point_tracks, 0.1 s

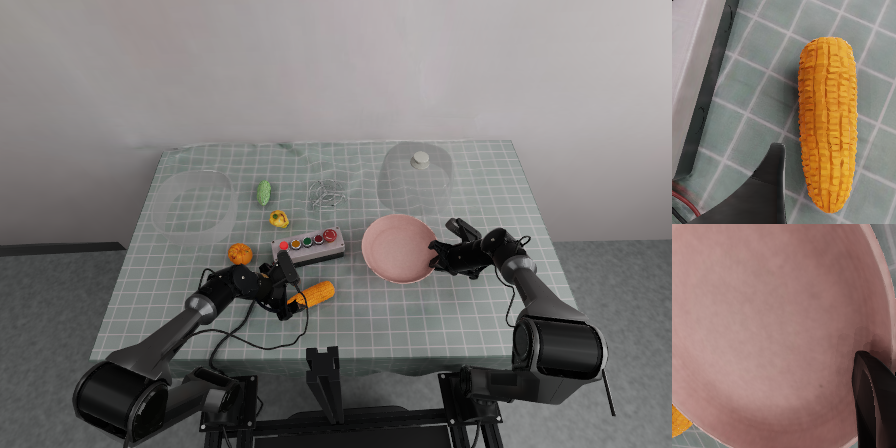R 249 100 881, -40 25 88, 79 58 19, 4. L -98 165 839, 49 26 83, 43 76 -49, 72. Camera 884, -2 -54 -84
0: (470.5, 255.8, 0.775)
1: (431.7, 261.2, 0.879)
2: (438.9, 266.7, 0.884)
10: (261.2, 287.9, 0.739)
11: (302.2, 310.4, 0.816)
12: (287.7, 277.3, 0.862)

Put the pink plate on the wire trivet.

0: (465.7, 236.9, 0.776)
1: (428.5, 245.0, 0.880)
2: (434.4, 249.5, 0.884)
10: (261.1, 288.0, 0.739)
11: (302.3, 310.5, 0.816)
12: (287.7, 277.2, 0.862)
